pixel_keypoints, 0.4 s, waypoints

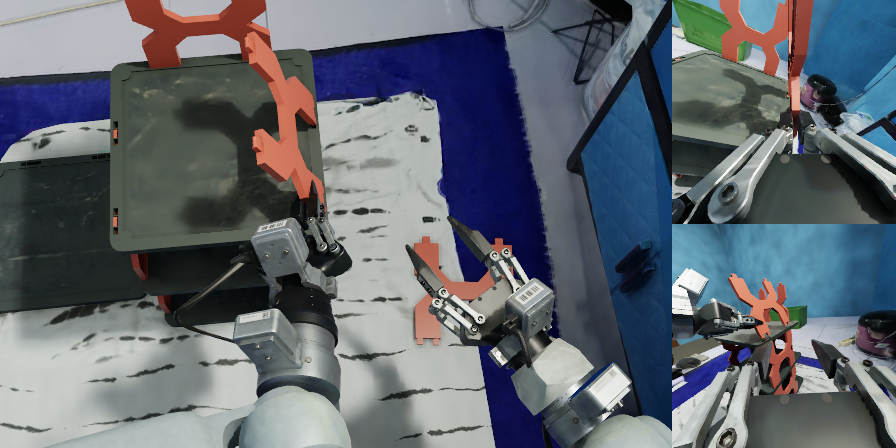R 103 15 885, -60 -74 30, 80 -52 30, 57. L -29 -40 895, 2 -79 62, 92 -23 -32, 6. Camera 1188, 0 -37 -93

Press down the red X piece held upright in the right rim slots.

R671654500567553499626492501 L471588507483448509467455506
